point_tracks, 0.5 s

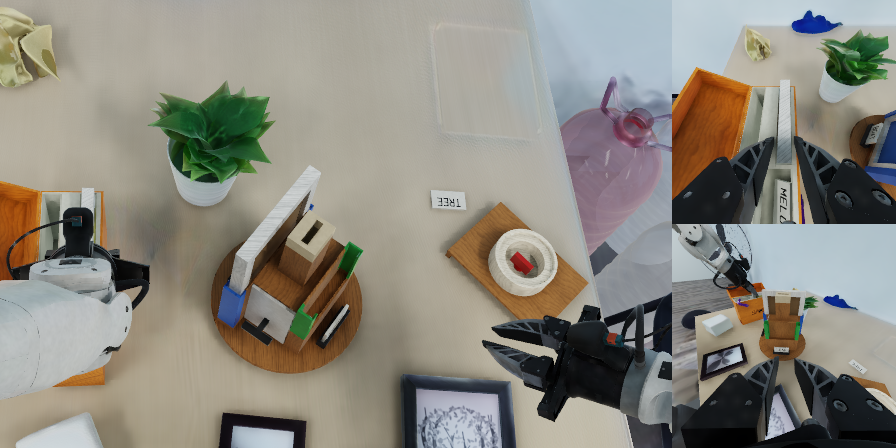R 195 140 1047, -83 -21 51, 49 -73 48, 19. L -306 44 1081, -20 -19 96, 98 0 21, 25. Camera 1170, 19 -46 -87
0: (599.7, 372.4, 0.985)
1: (493.5, 355.5, 1.038)
2: (506.7, 329.0, 1.057)
10: (78.4, 284.4, 0.966)
11: (104.9, 259.3, 1.086)
12: (66.6, 259.8, 1.077)

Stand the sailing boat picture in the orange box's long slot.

0: (599.8, 372.5, 0.985)
1: (493.5, 355.7, 1.038)
2: (506.9, 328.8, 1.057)
10: (95.8, 307.4, 0.904)
11: (124.2, 278.0, 1.025)
12: (78.7, 278.8, 1.014)
